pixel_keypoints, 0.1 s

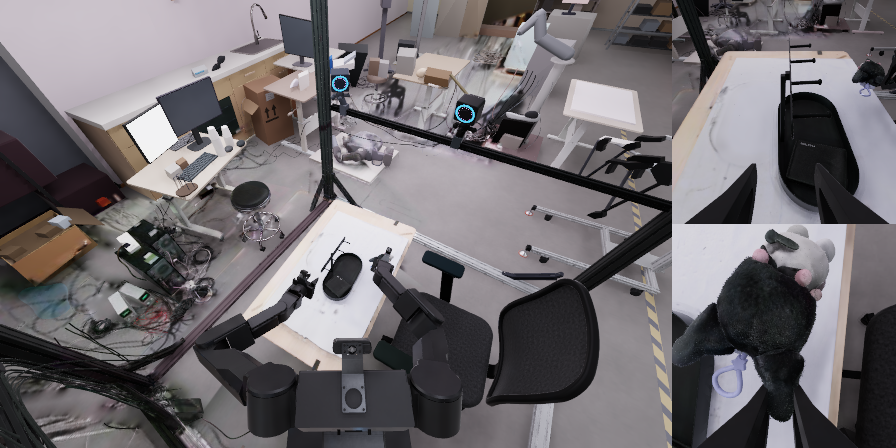R 234 232 1352, 12 21 97, 92 35 -19, 15. L -105 247 1205, 47 -40 79, 87 36 -34, 40. Camera 1276, -2 -66 -75

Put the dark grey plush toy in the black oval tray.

R538565497535566496539568499 L462604500482583502473577498
